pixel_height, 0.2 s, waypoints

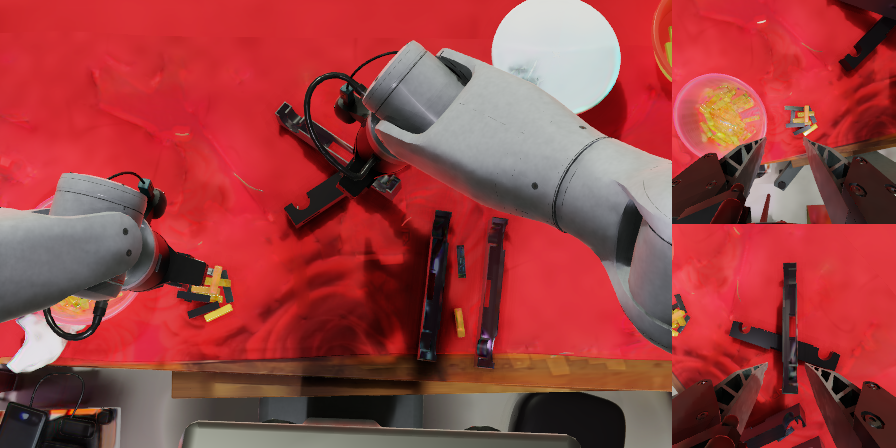R 41 998 264, -16 99 3, 62 8 78, 42. L -206 963 122, 2 100 1, 97 -1 -23, 44. Camera 1086, 0 98 19, 100 0 0

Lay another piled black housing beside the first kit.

R370162088501499499501 L113263128498500502499
